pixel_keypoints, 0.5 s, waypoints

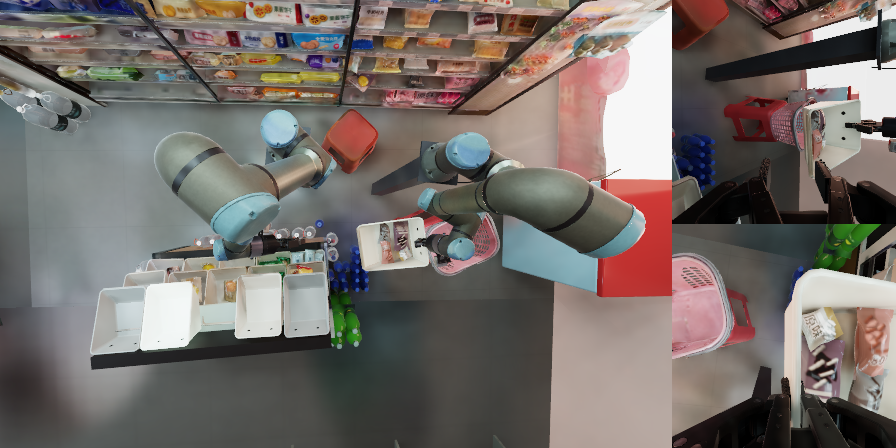R 374 72 1170, -13 -3 99, -98 16 -12, 7. L -148 71 1089, 79 -6 61, 61 1 -79, 48. Camera 940, 6 3 -100

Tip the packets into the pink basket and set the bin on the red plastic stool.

R630530555617526549614527550 L405527459439526456431523467
